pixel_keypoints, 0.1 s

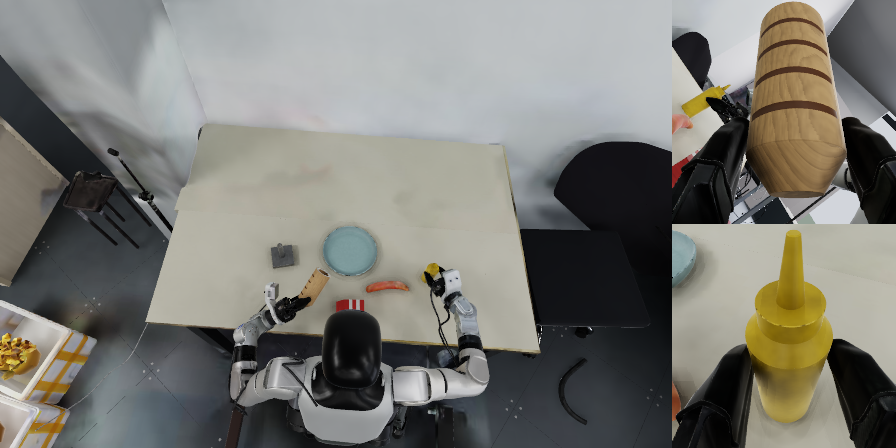R 303 151 1209, -36 -61 70, 93 -31 20, 41. L -78 203 1076, 85 -49 -17, -13 10 -99, 48. Camera 1193, 2 -47 -88

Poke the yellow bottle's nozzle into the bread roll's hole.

R618615500588576501602568499 L437637500470613504475604496
